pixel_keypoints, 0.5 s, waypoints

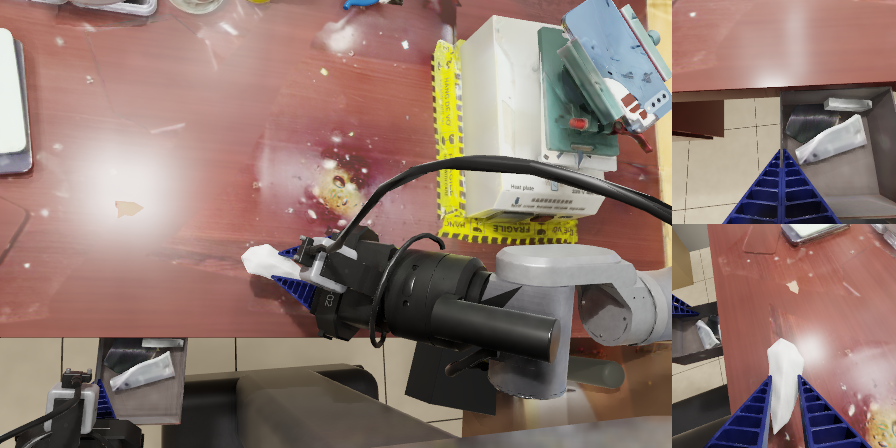R -62 49 634, -85 -12 51, 27 -94 23, 26. L -289 196 660, -19 -50 84, 96 9 27, 2. Camera 710, 28 -14 -95

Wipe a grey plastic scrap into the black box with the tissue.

R553586502456576505466533501 L242866500270742499255741501
